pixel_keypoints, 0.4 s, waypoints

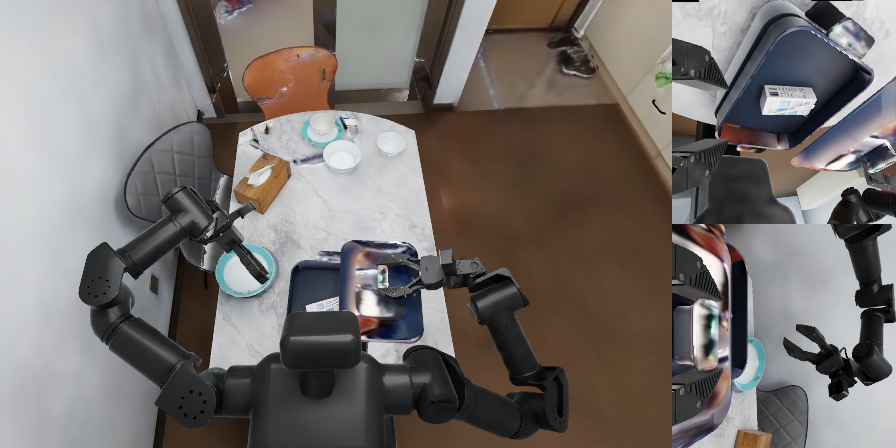R 121 151 1067, -95 13 30, 4 -87 50, 70. L -209 153 1096, 59 77 25, 20 15 -97, 53. Camera 1285, 2 -50 -87

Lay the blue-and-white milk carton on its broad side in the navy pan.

R569581495526598504526574485 L384527500412579497412568504
